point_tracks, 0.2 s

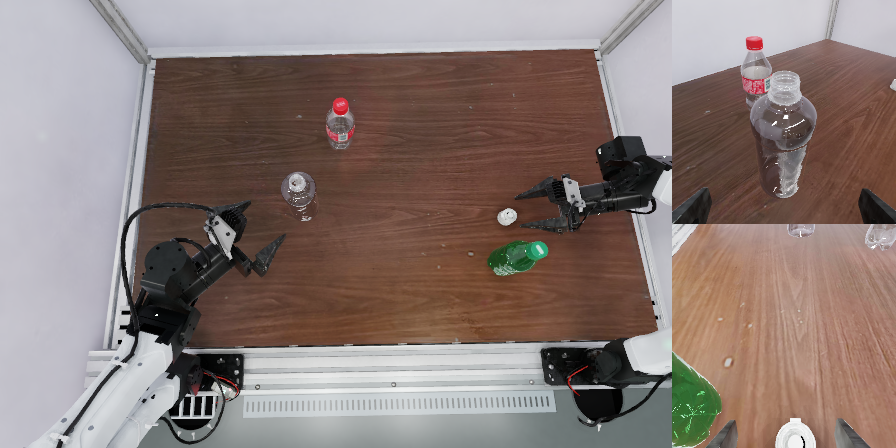R 380 -26 737, -86 17 49, -3 -96 28, 57. L -134 -4 668, 67 -61 42, 72 66 -20, 92. Camera 786, -1 -25 -97
0: (594.9, 199.3, 0.678)
1: (526.9, 229.5, 0.726)
2: (520.3, 193.4, 0.747)
10: (209.7, 265.1, 0.618)
11: (284.4, 242.5, 0.656)
12: (242.5, 202.3, 0.679)

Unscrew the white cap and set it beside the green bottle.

0: (599.7, 198.9, 0.668)
1: (530.0, 229.0, 0.716)
2: (523.7, 192.0, 0.736)
10: (210.1, 260.8, 0.611)
11: (285.7, 237.5, 0.647)
12: (242.7, 196.2, 0.668)
